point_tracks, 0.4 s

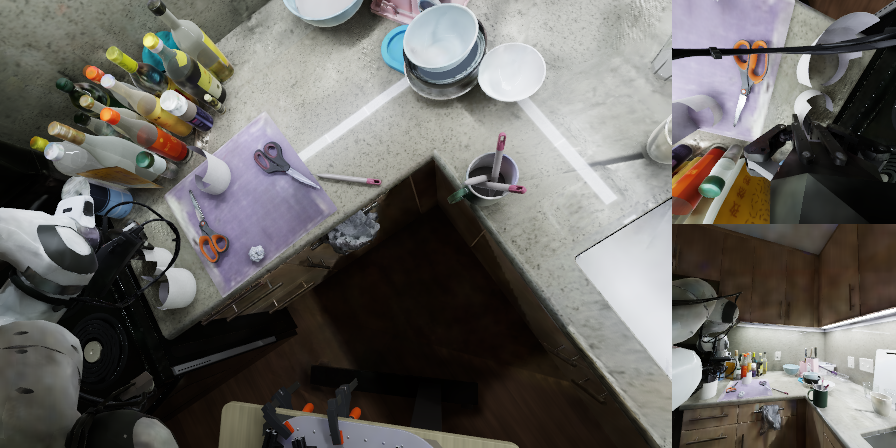R -452 60 915, 26 14 95, -59 81 4, 15. Camera 852, -26 -14 -96
0: (103.2, 244.7, 0.801)
1: (149.7, 243.5, 0.915)
2: (141.3, 255.3, 0.916)

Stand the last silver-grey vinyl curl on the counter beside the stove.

0: (88.0, 240.3, 0.762)
1: (141.5, 235.5, 0.875)
2: (126.6, 256.1, 0.878)
